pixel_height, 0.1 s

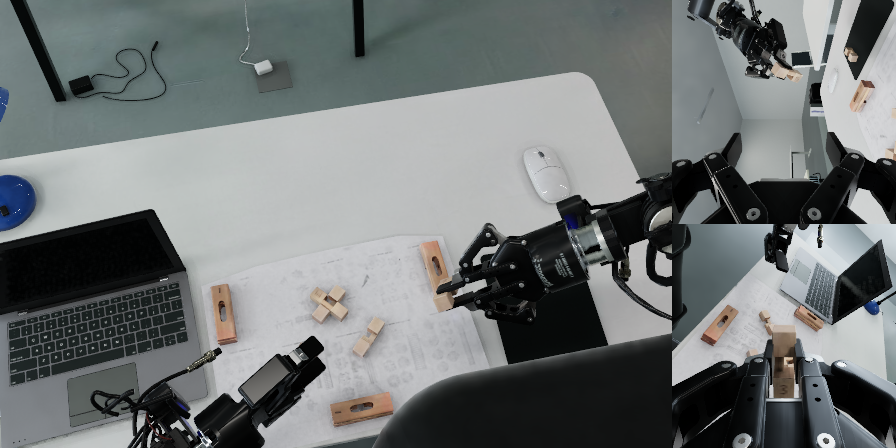R 144 736 266, -83 54 -15, -46 -50 73, 19. L -18 740 194, 75 0 66, 0 100 -1, 87. Camera 964, 0 90 44, 100 0 0

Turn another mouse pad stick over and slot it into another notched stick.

R420308232468519520485 L320351224500500500501
